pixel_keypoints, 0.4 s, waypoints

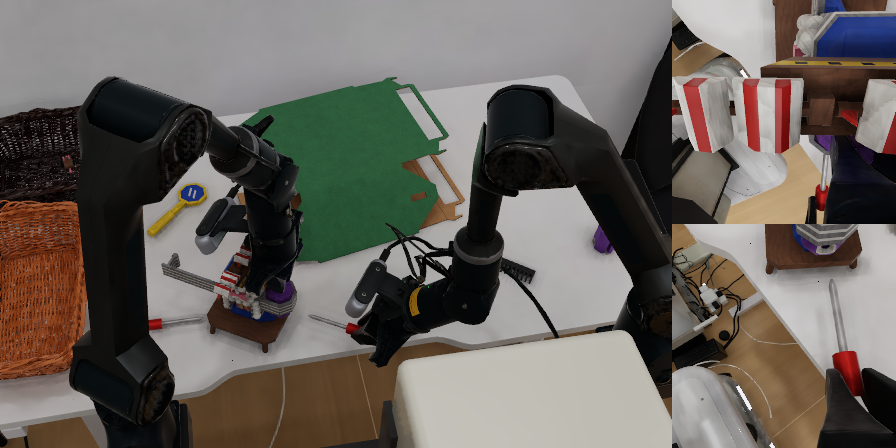R 41 156 1073, -57 33 75, 37 -71 60, 16. L -84 83 1061, 0 66 75, 37 -70 61, 17. Camera 989, 0 -64 -77

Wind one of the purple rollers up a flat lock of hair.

R578632502522668506527652497 L437505502445578497439593507
